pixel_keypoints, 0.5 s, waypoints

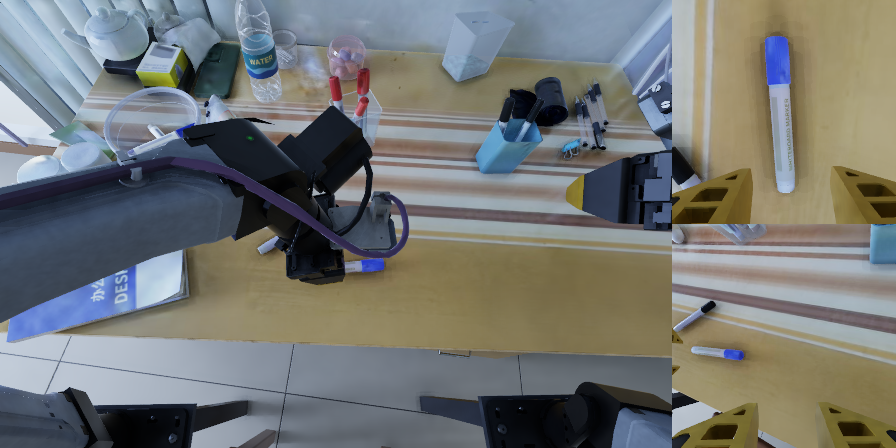R 273 -33 370, -45 -6 89, 89 1 46, 25. L -5 45 484, 29 39 87, 6 90 -43, 36. Camera 545, 1 -43 -90

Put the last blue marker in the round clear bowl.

R890451500738453503758457497 L469500546496572543494524537
